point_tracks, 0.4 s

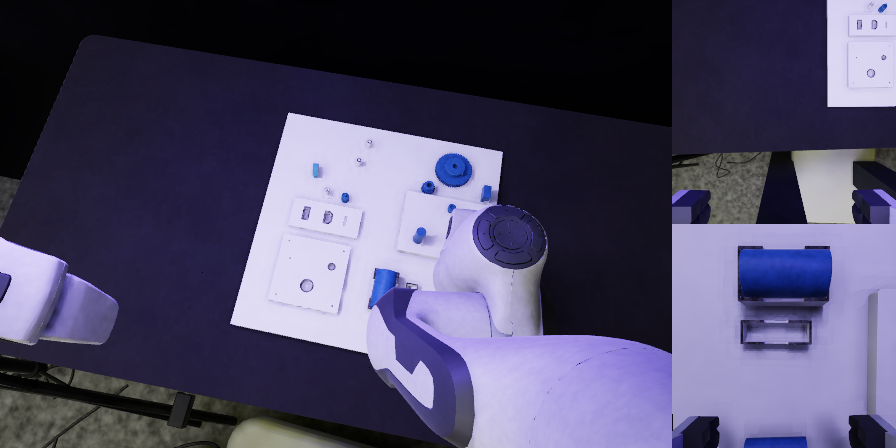R 167 107 749, 1 34 94, 19 -92 33, 71. L -291 82 494, 1 35 94, 98 20 -8, 78. Camera 807, 0 -33 -94
0: (469.4, 277.4, 0.636)
1: (446.5, 328.2, 0.734)
2: (453.8, 267.9, 0.764)
10: (-55.3, 278.6, 0.381)
11: (82.2, 320.3, 0.490)
12: (-11.8, 298.9, 0.498)

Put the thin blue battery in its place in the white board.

0: (496.9, 288.9, 0.630)
1: (469.7, 338.4, 0.728)
2: (475.1, 276.5, 0.758)
10: (-55.3, 278.7, 0.381)
11: (82.4, 320.4, 0.490)
12: (-11.9, 298.9, 0.498)
